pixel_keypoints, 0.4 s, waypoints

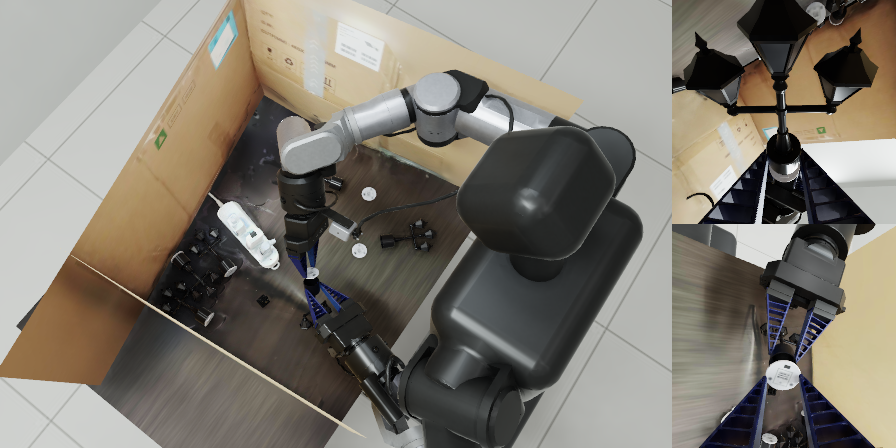R -56 94 1174, 12 84 53, -40 53 -74, 36. L -47 140 1198, -63 -69 35, -75 42 -52, 33. Camera 1344, 0 -30 -96

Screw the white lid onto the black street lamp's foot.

R467506511479567507470587514 L514661500475600507482594493
